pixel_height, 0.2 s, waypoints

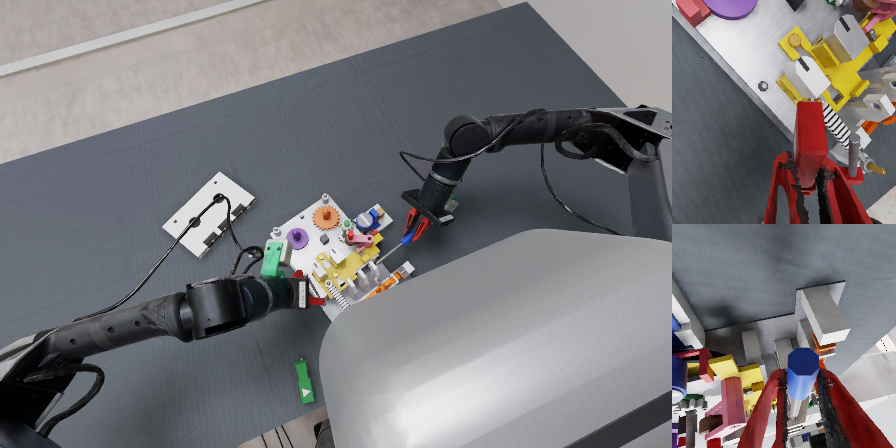R 164 671 248, -26 83 -49, 60 -26 -76, 14. L -72 623 121, 34 89 30, 94 -33 -10, 11. Camera 773, 0 93 38, 100 0 0

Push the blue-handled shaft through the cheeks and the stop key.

R411235103500500500486 L324276174529533503489
